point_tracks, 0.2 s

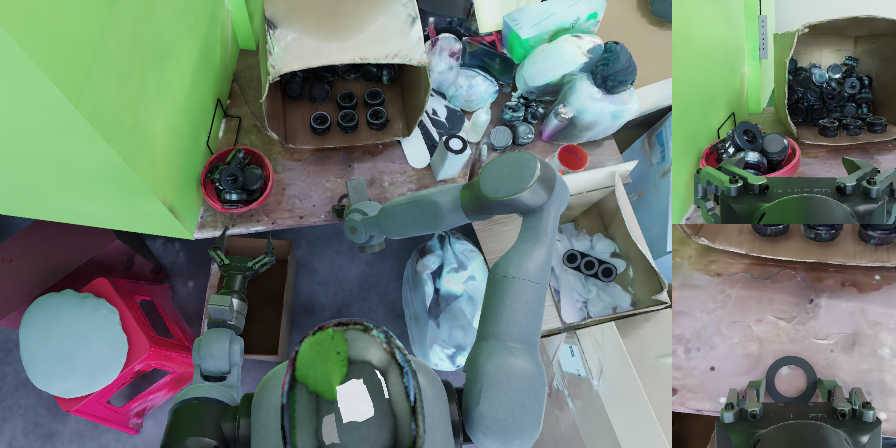R 34 -53 1340, -11 -18 98, 98 -21 7, 57. L -205 13 1165, 11 -83 55, 99 10 -4, 103. Camera 1257, -1 -33 -94
0: (355.2, 210.8, 1.222)
1: (334.8, 207.1, 1.337)
2: (362.8, 201.2, 1.342)
10: (237.4, 275.2, 1.099)
11: (274.5, 232.4, 1.162)
12: (222.5, 227.0, 1.167)

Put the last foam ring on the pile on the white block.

0: (356.1, 209.6, 1.213)
1: (343.3, 204.5, 1.330)
2: (356.5, 201.7, 1.332)
